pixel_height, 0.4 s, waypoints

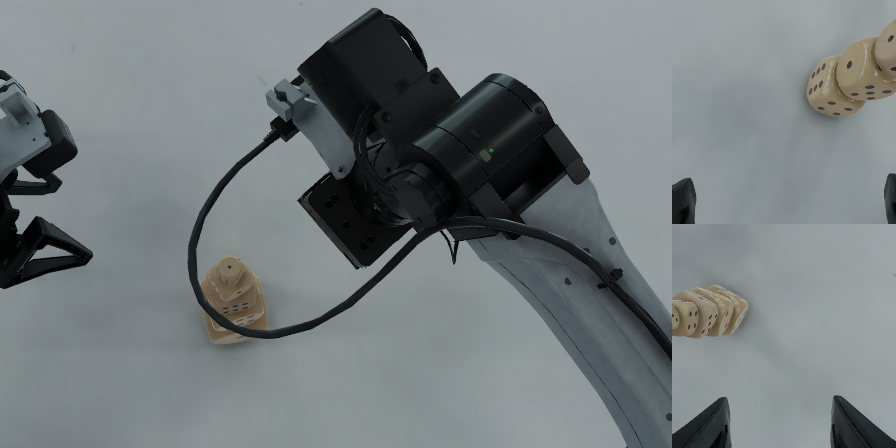R 73 697 236, -19 96 19, 71 0 70, 50. L -177 822 256, 69 72 4, 42 -36 -83, 92. Camera 972, 8 95 30, 100 -9 0

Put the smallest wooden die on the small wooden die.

done
